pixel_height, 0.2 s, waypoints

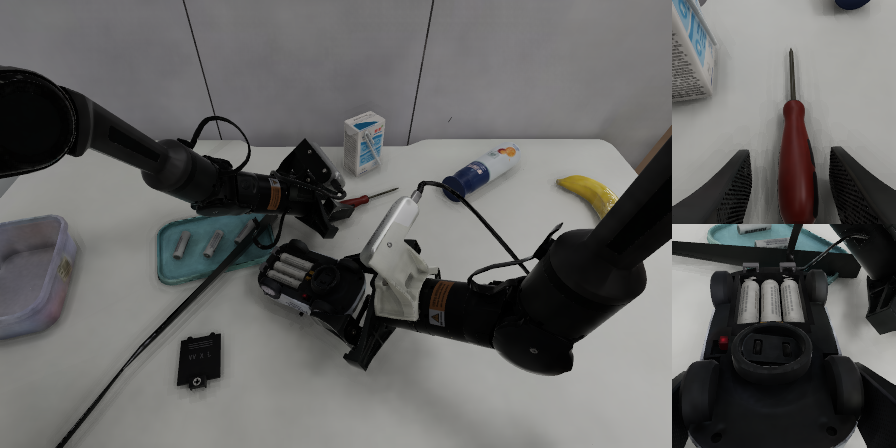R 6 398 242, -75 49 45, 47 -8 88, 80. L 8 442 442, 74 53 42, 49 0 -87, 44. Camera 465, 0 75 66, 100 -1 0

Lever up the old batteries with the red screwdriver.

R339289067500500500459 L342205016500500499501
